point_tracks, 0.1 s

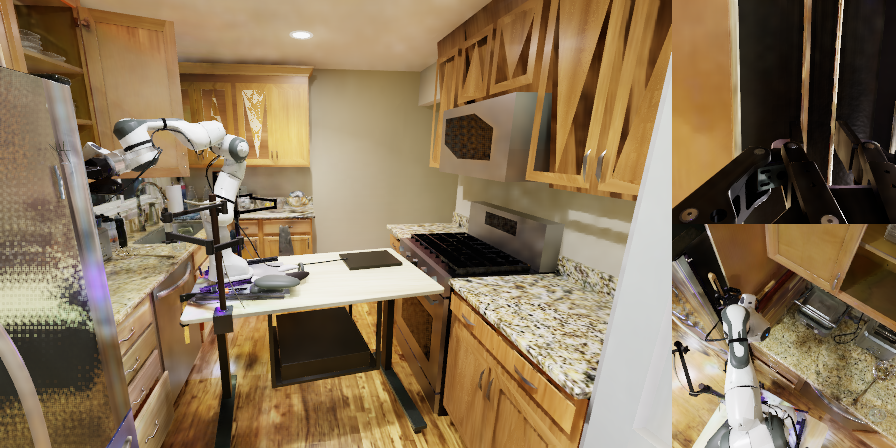R -833 -138 932, -7 39 -92, 100 2 -7, 27. Camera 663, 0 -97 -24
0: (92.1, 169.3, 1.043)
1: (53.2, 178.2, 0.934)
2: (67.5, 178.3, 0.931)

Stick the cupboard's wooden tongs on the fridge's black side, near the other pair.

0: (90.1, 168.4, 1.033)
1: (54.4, 176.4, 0.923)
2: (60.6, 176.4, 0.921)
